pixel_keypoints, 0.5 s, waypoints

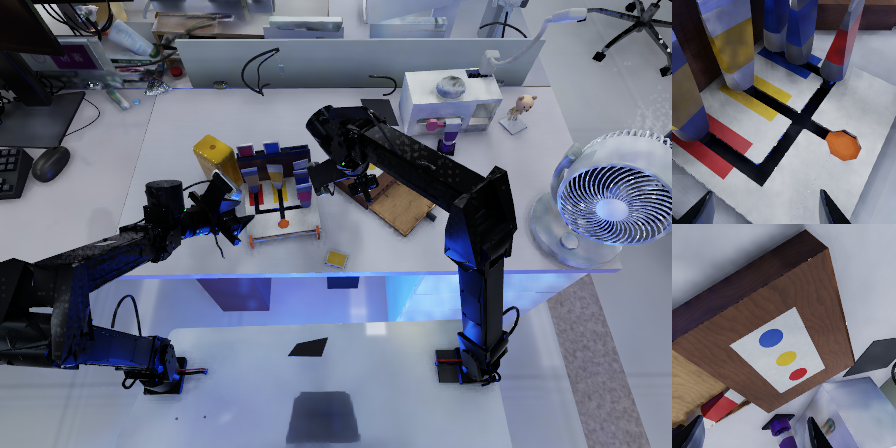R 52 -122 872, 17 3 99, -34 -94 8, 49. L -206 -29 872, 62 -22 76, 68 62 -38, 49. Camera 832, 1 -48 -88

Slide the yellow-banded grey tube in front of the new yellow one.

R584398562565451545576410558 L400473472430440509396441480
